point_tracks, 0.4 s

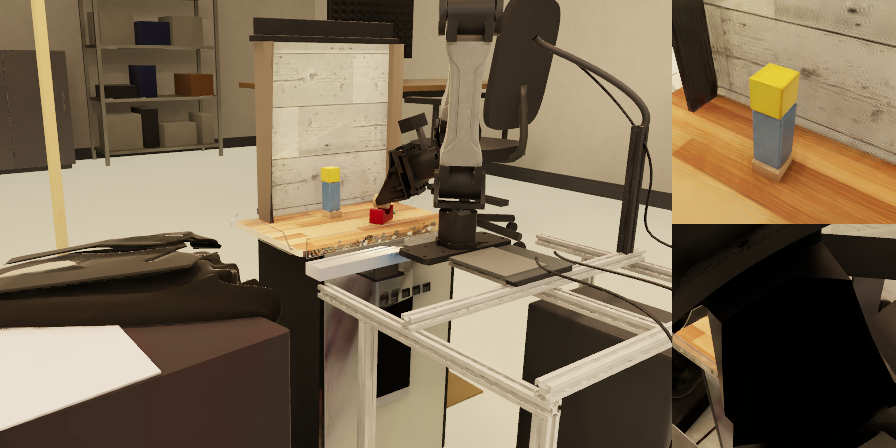R 97 -49 1299, -85 22 48, 42 -25 87, 24. Camera 324, 1 -97 -25
0: (438.6, 185.0, 1.242)
1: (379.8, 202.3, 1.280)
2: (387.6, 197.5, 1.319)

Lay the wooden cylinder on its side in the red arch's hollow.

0: (438.7, 186.6, 1.242)
1: (382.0, 202.5, 1.290)
2: (385.6, 200.6, 1.308)
